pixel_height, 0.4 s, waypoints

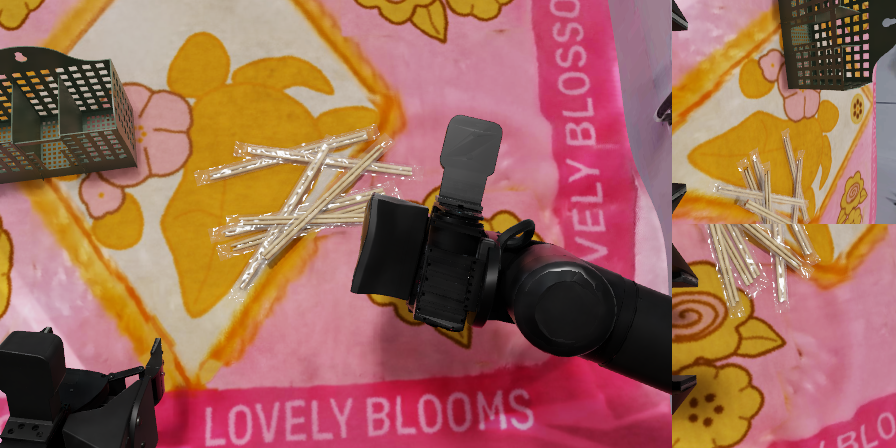R 109 869 243, 8 93 37, 97 0 -22, 64. L -235 859 142, 10 61 79, 99 -3 -11, 105. Camera 952, 0 96 29, 100 0 0

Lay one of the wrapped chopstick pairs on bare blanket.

R387206076485528505482
